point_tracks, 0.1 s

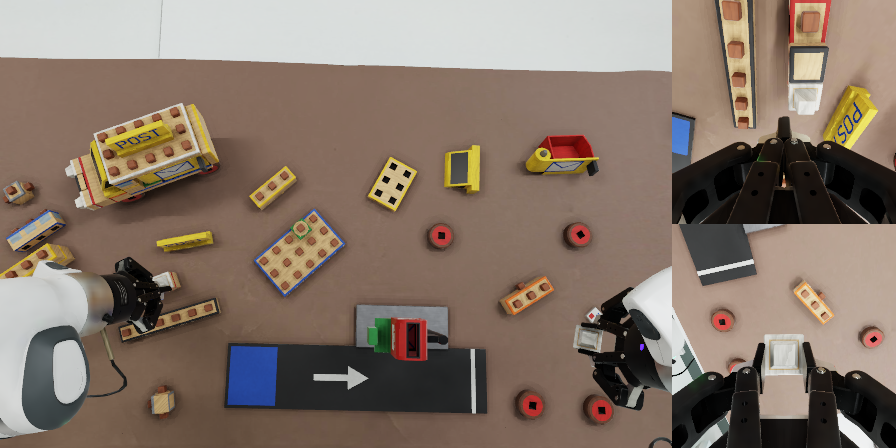R 341 154 578, -2 15 99, 23 -96 15, 31. L -309 119 776, 24 5 97, -38 -92 13, 0. Camera 878, 2 -15 -99
0: (659.8, 352.3, 0.459)
1: (589.2, 359.3, 0.574)
2: (594.4, 320.8, 0.582)
10: (114.2, 298.6, 0.659)
11: (161.4, 285.3, 0.777)
12: (165.0, 295.7, 0.775)

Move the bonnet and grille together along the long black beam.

0: (659.8, 352.6, 0.459)
1: (590.7, 347.8, 0.576)
2: (592.8, 332.5, 0.579)
10: (116.9, 297.9, 0.658)
11: (163.9, 284.6, 0.776)
12: (167.5, 295.1, 0.773)
